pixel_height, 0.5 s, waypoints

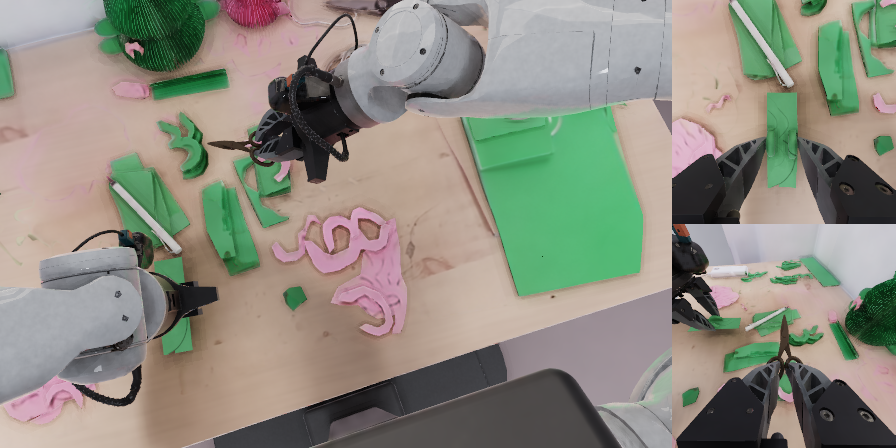R -87 678 289, -72 69 -6, -8 0 100, 12. L -208 747 103, -3 99 17, 98 0 17, 35. Camera 786, 0 96 27, 100 0 0

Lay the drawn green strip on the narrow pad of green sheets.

R265146108500500500488 L182255074517516500495
